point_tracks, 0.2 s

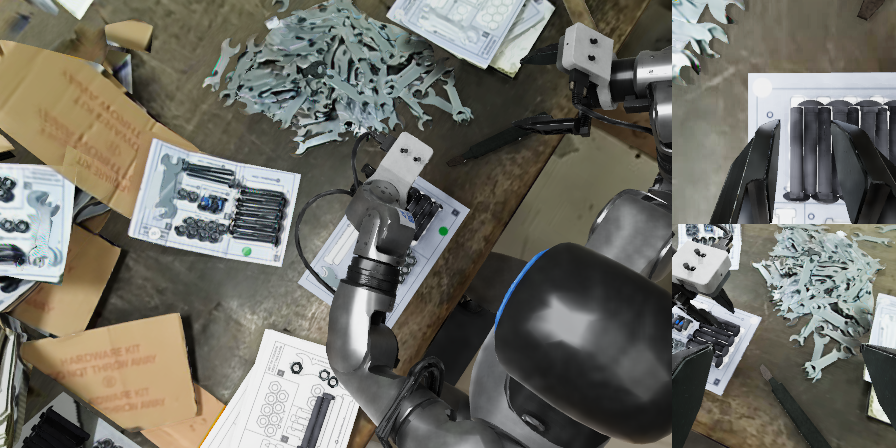R 234 -164 800, -81 -1 59, 19 -95 25, 82. L 90 -58 949, 28 -24 93, 82 56 -11, 29. Camera 968, 0 -19 -98
0: (629.9, 80.0, 0.730)
1: (520.4, 129.3, 0.788)
2: (530.2, 55.1, 0.813)
10: (379.0, 201.4, 0.838)
11: (411.2, 193.8, 0.946)
12: (383.5, 175.5, 0.952)

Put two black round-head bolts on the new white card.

0: (630.0, 80.0, 0.730)
1: (520.5, 129.2, 0.788)
2: (530.3, 55.0, 0.813)
10: (379.5, 204.0, 0.851)
11: (411.0, 196.3, 0.960)
12: (384.1, 178.7, 0.965)
